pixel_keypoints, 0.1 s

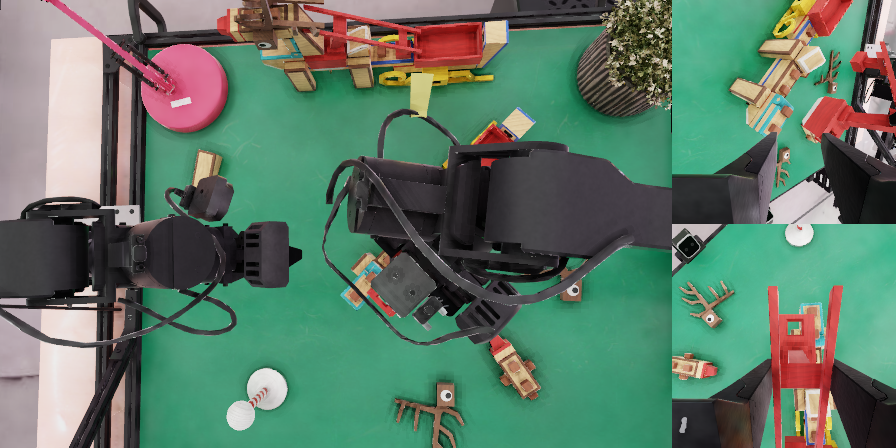R 81 54 548, -20 39 90, -68 -72 16, 34. L -59 37 583, 74 3 67, 67 -4 -74, 28. Camera 822, -13 -5 -99

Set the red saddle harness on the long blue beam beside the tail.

R619449532586542526560505520 L352550500463548497436548503
